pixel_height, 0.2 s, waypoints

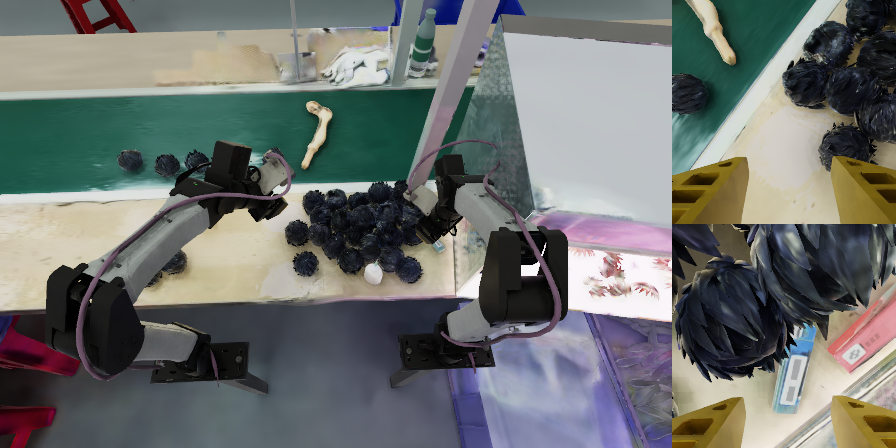R 250 789 428, 1 98 19, 74 -14 66, 43. L -142 684 461, 40 75 53, 63 20 -75, 44. Camera 865, 0 87 49, 100 0 0

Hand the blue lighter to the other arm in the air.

R433230071498499499499 L277203195503521500499
